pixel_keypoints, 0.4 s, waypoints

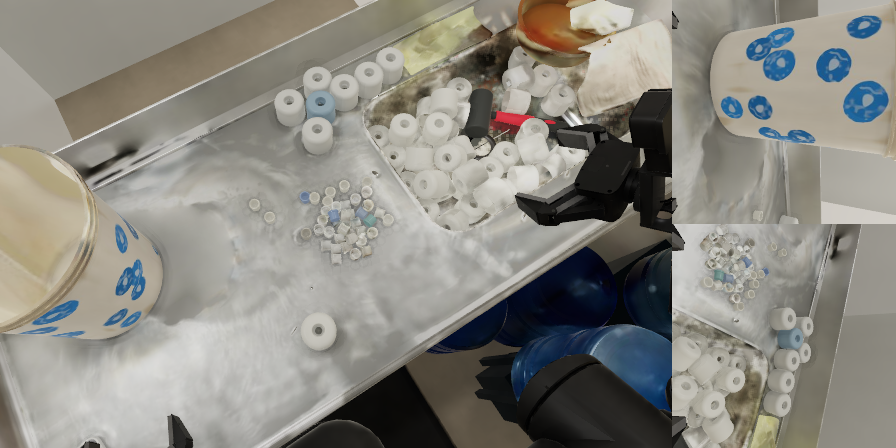R 260 -78 586, -65 -27 71, 59 -77 25, 107. L -283 273 605, -28 -79 55, 96 -29 7, 107. Camera 880, 0 -33 -94

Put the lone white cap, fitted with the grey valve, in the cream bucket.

L341835555408704517325691555
